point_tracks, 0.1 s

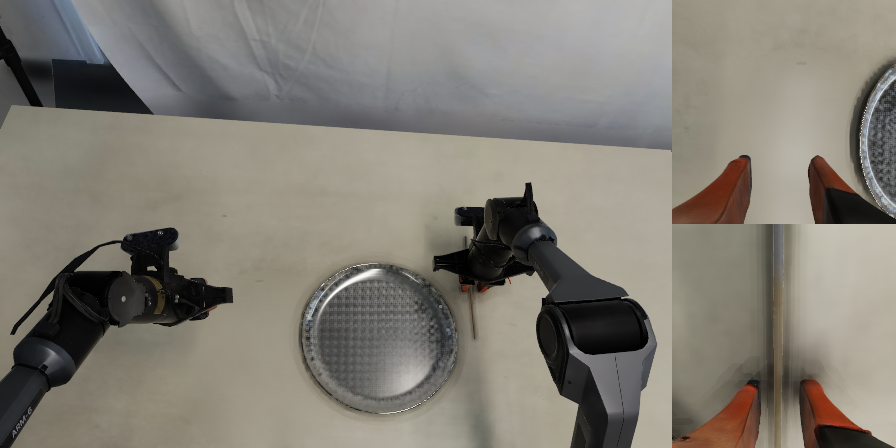R 241 104 981, -3 52 86, 100 4 1, 23. L -200 111 807, 24 15 96, 97 -12 -22, 30. Camera 911, 3 -50 -87
0: (491.3, 250.5, 0.878)
1: (460.9, 282.3, 0.981)
2: (485.2, 283.4, 0.981)
10: (151.5, 299.1, 0.692)
11: (213.5, 299.3, 0.801)
12: (182.3, 302.5, 0.812)

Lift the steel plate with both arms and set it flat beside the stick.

0: (490.3, 251.5, 0.881)
1: (459.6, 283.2, 0.983)
2: (484.3, 284.5, 0.983)
10: (180.6, 288.5, 0.719)
11: (241.0, 302.7, 0.820)
12: (214.8, 305.6, 0.833)
